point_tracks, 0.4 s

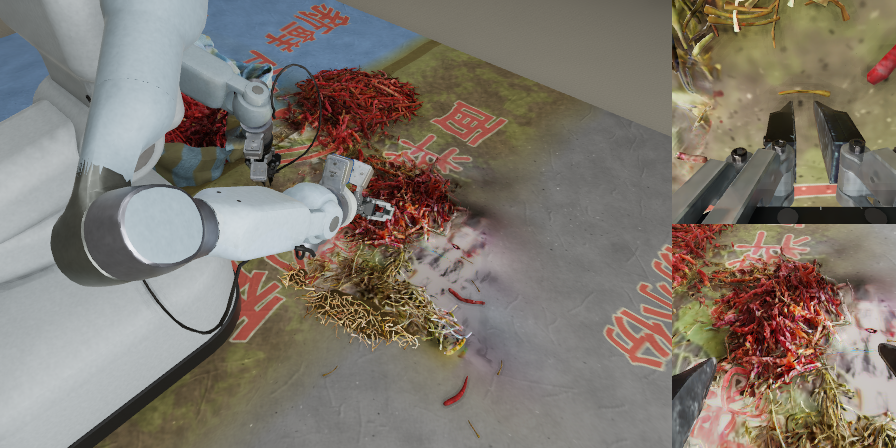R 71 -53 1116, 39 -11 91, 88 34 -33, 101. L -188 -112 1470, 1 54 84, -100 -3 3, 14. Camera 990, 0 -70 -72
0: (349.0, 203.1, 1.006)
1: (344.3, 189.4, 1.136)
2: (396.8, 208.2, 1.095)
10: (262.1, 154.8, 1.369)
11: (261.4, 183.1, 1.470)
12: (273.6, 183.4, 1.469)

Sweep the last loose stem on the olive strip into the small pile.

10: (262.9, 153.4, 1.376)
11: (262.2, 181.5, 1.477)
12: (274.7, 181.8, 1.476)
